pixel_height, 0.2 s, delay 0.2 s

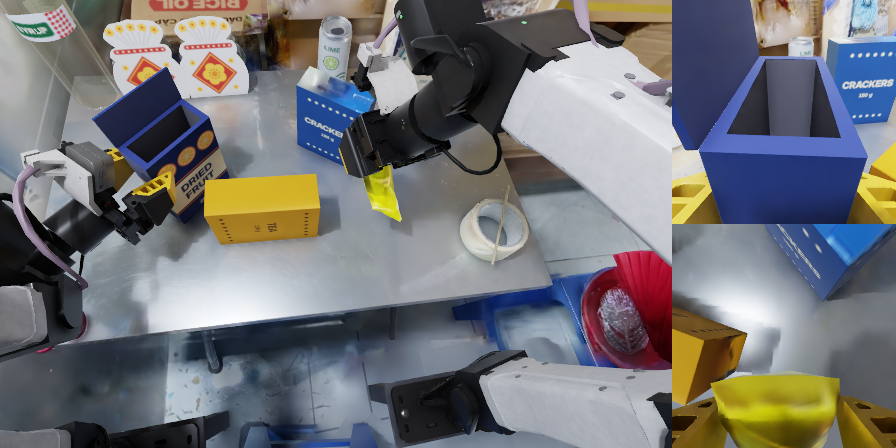R 86 387 284, -27 91 31, 89 12 44, 54. L -215 423 265, 54 8 84, 84 1 -55, 49. Camera 551, 8 91 41, 100 -9 0

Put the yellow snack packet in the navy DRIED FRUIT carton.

R315120232534486524498 L149168128500498500490
